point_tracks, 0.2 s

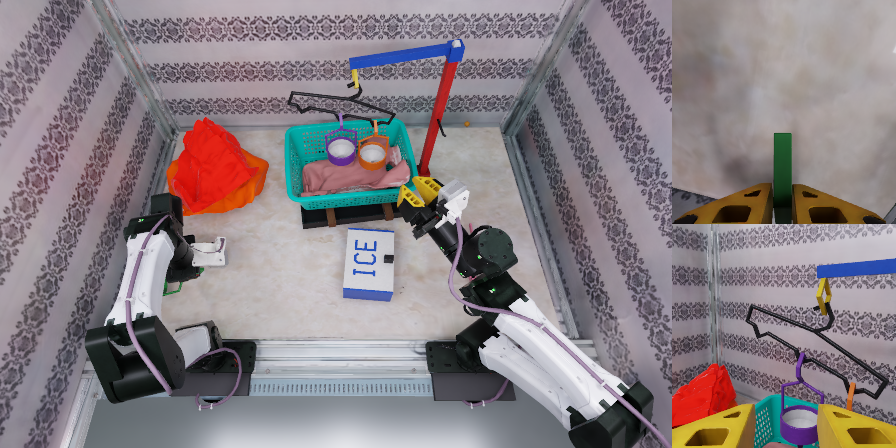R 142 -71 701, -57 -80 20, 82 -51 26, 26. L -351 110 894, -11 41 90, 22 90 -38, 7. Camera 945, -2 -50 -87
0: (450.9, 237.6, 0.677)
1: (401.7, 192.2, 0.695)
2: (420.2, 180.5, 0.707)
10: (176.1, 252.5, 0.785)
11: (190.4, 274.9, 0.889)
12: (189.6, 264.4, 0.899)

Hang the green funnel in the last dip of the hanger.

0: (450.9, 237.6, 0.677)
1: (401.6, 192.3, 0.695)
2: (420.2, 180.5, 0.707)
10: (181.7, 239.5, 0.771)
11: (201.1, 254.2, 0.885)
12: (198.2, 246.8, 0.889)
